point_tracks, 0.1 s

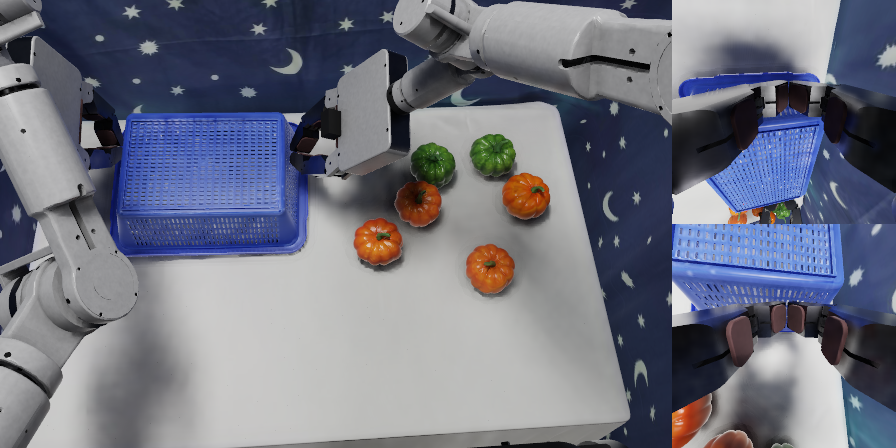R -67 -120 1081, -55 19 81, 2 -97 24, 14. L -387 -126 1068, 10 18 98, 1 -98 18, 13. Camera 1018, 0 -40 -92
0: (335.6, 135.6, 0.983)
1: (297.9, 165.2, 1.077)
2: (298.6, 147.2, 1.085)
10: (79.5, 128.6, 0.950)
11: (115.1, 142.5, 1.071)
12: (113.7, 160.9, 1.065)

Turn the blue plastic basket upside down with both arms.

0: (334.9, 135.9, 0.995)
1: (297.9, 165.1, 1.089)
2: (298.2, 147.5, 1.096)
10: (84.8, 129.2, 0.964)
11: (119.7, 143.2, 1.084)
12: (118.1, 161.0, 1.078)
